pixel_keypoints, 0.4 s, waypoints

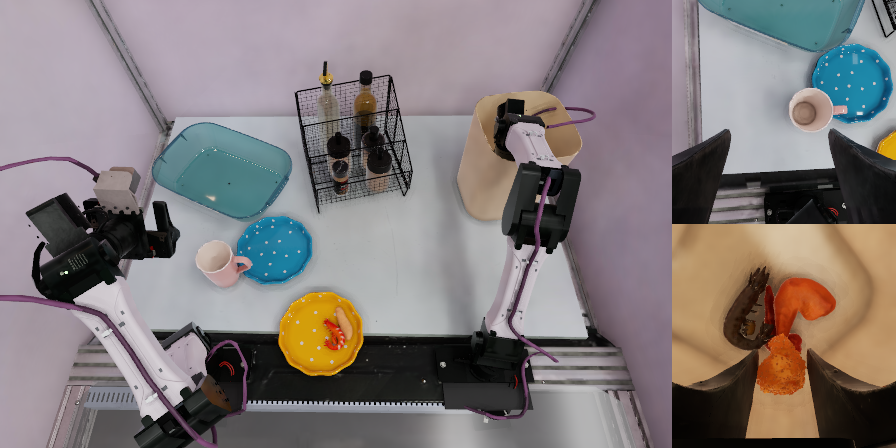R 424 -95 1074, 32 31 89, 74 51 -44, 42. L -347 13 772, 10 -40 91, 100 5 -8, 86. Camera 943, -4 -52 -86

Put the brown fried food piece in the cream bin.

R661416499656442491664447508 L281556500344512500291508500
